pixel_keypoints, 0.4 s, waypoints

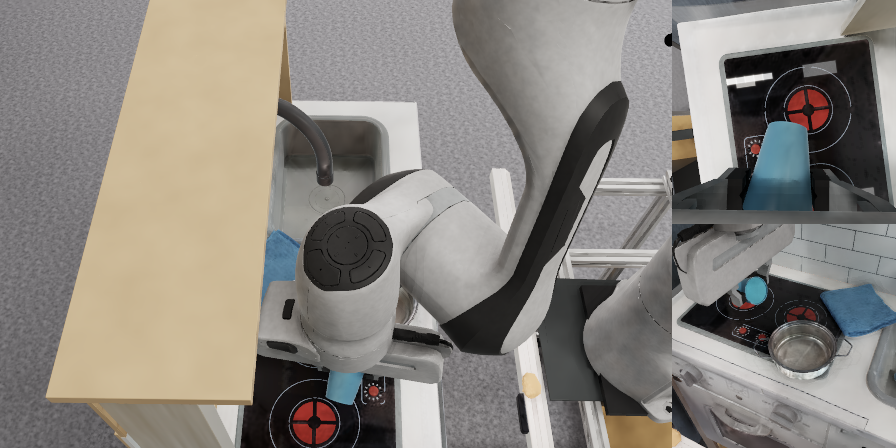R 15 161 741, 2 51 86, -98 -14 11, 41. Camera 783, 0 -55 -84

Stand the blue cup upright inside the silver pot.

R519657479548628506499619502
